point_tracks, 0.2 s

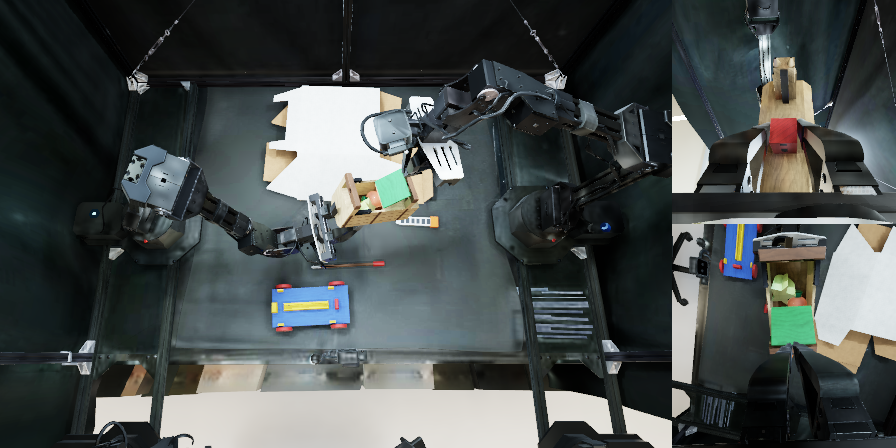R 125 -92 734, -34 41 85, -24 -91 34, 0. L 53 -17 889, 94 -28 -21, -21 -93 30, 22. Camera 1022, 0 -30 -95
0: (445.5, 131.0, 0.632)
1: (409.0, 176.8, 0.730)
2: (405.6, 166.9, 0.737)
10: (308.8, 231.6, 0.915)
11: (358.5, 206.7, 0.895)
12: (363.1, 225.0, 0.883)

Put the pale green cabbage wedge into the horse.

0: (458.4, 133.7, 0.655)
1: (420.7, 177.7, 0.753)
2: (417.4, 168.2, 0.760)
10: (308.8, 231.5, 0.915)
11: (359.7, 211.5, 0.892)
12: (361.8, 220.1, 0.886)
